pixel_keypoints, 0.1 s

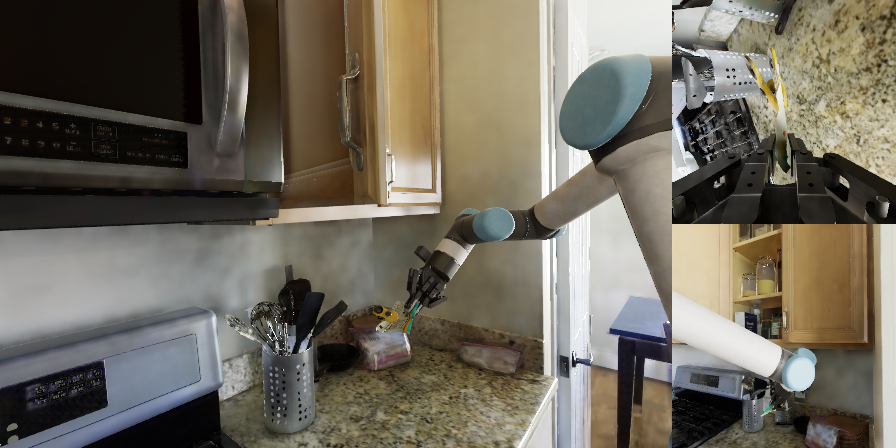R 194 210 856, -61 77 -19, 72 64 26, 11. Camera 497, -3 -100 -4

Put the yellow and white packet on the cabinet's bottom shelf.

R606504461573554480579562475
